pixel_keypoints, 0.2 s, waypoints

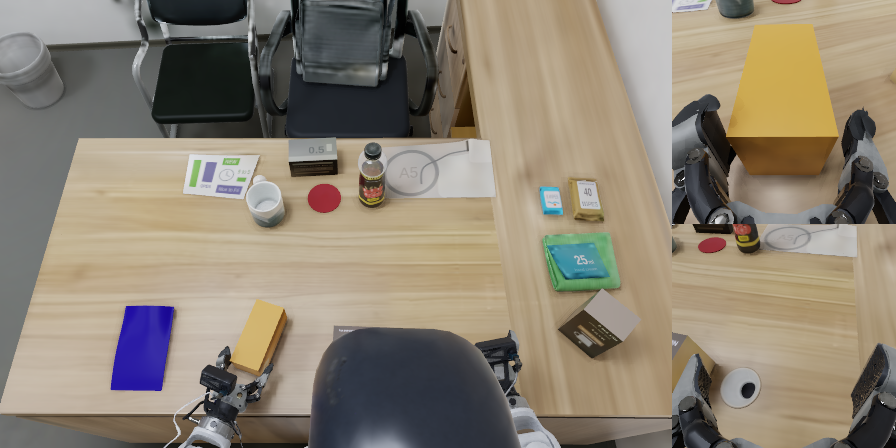R 288 229 1045, -16 -71 69, 98 -16 7, 120. L -192 300 1148, 34 -77 54, 94 29 -17, 92. Camera 1214, -2 -46 -89

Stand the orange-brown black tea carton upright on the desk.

L392773504431705507401690501
